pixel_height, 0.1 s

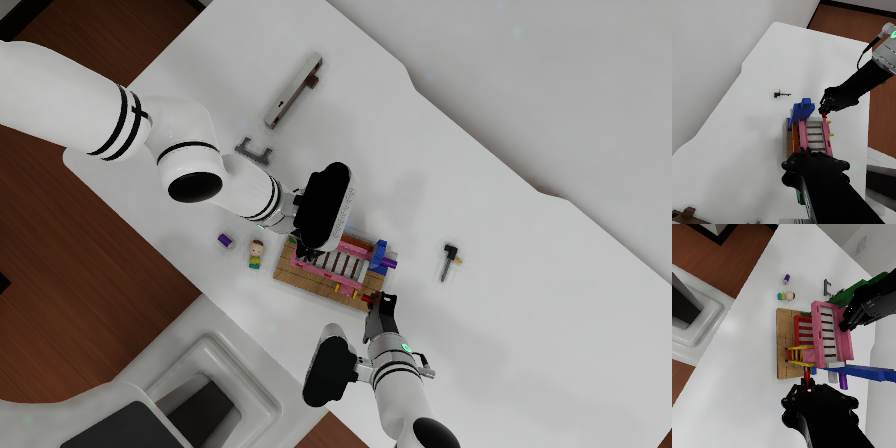R 64 734 -35, -4 91 41, 31 -38 87, 11. L -10 698 65, 38 92 -14, -34 0 -94, 7. Camera 843, 0 99 13, 100 0 0

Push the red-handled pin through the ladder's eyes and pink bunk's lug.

R371301109500500500489 L329239145500500500493
